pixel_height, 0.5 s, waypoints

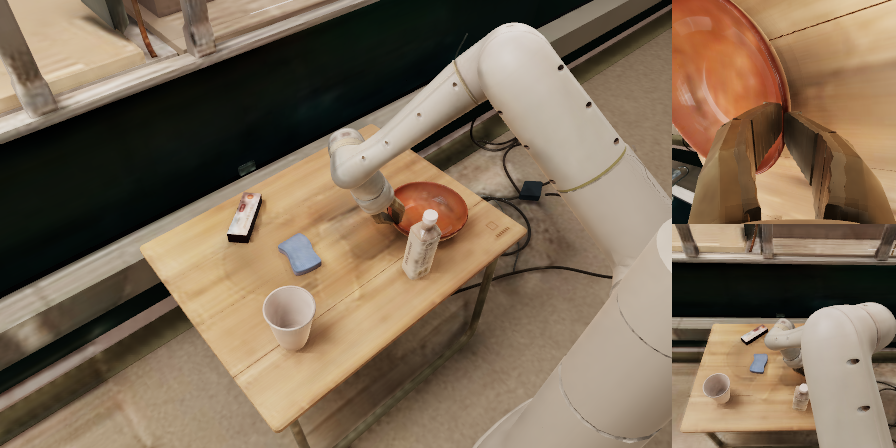R 143 896 861, 41 89 21, -80 46 -38, 50. Camera 952, 0 73 69, 100 0 0

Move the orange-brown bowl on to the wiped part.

R396221045500501499450
